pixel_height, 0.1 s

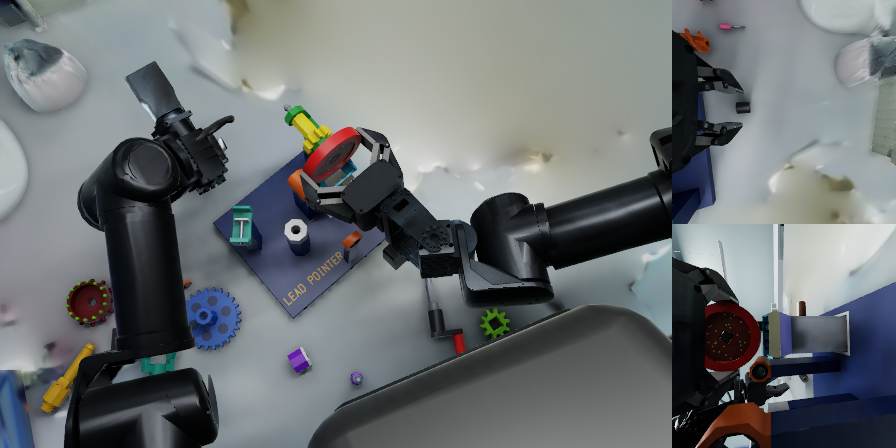R -12 724 291, -64 24 73, -75 -3 -66, 96. L -221 826 311, -21 94 27, 84 3 54, 46. Camera 907, 0 97 25, 100 0 0

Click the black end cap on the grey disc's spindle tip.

R326151184500500500475 L197164075498496498501
